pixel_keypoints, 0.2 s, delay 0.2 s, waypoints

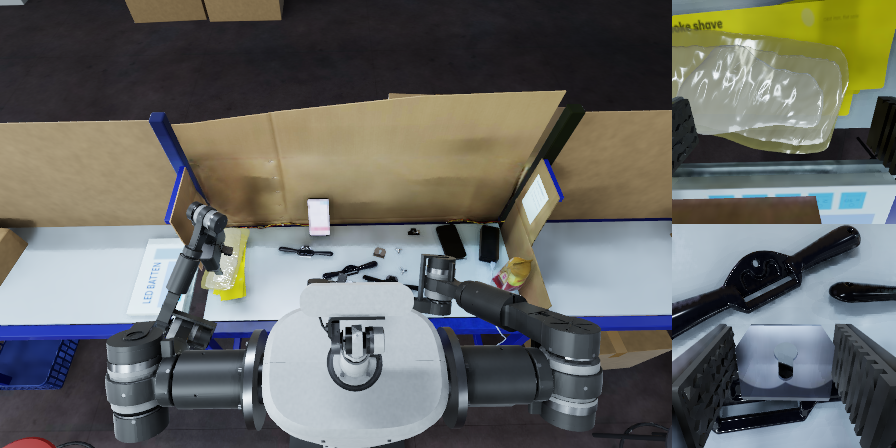R 37 208 1348, 33 -14 93, 93 21 -30, 43. L -394 127 1330, 1 57 82, 0 82 -57, 80. Camera 1281, -2 -56 -83

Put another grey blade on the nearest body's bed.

R498606506503588504517593506 L376527500
